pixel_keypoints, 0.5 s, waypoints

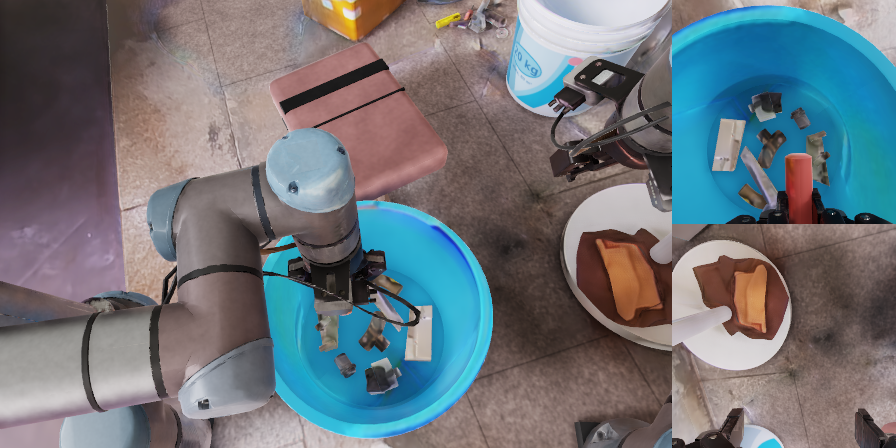R 353 -77 589, 24 15 96, -96 18 21, 87. L 9 91 672, 11 46 88, -99 10 7, 20. Camera 874, -11 -46 -88

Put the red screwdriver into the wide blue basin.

L499608463501647468514647469
